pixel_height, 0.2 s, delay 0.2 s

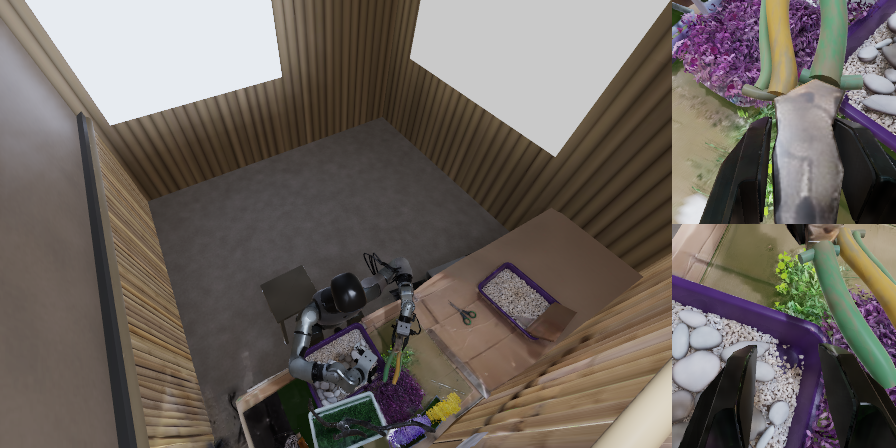R 138 1285 283, 55 68 49, 72 -9 -69, 33. L 252 1320 356, -26 53 -81, -94 4 33, 33. Camera 1433, 0 80 60, 100 0 0

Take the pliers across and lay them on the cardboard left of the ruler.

R365367162503524489501 L414346115493464508487
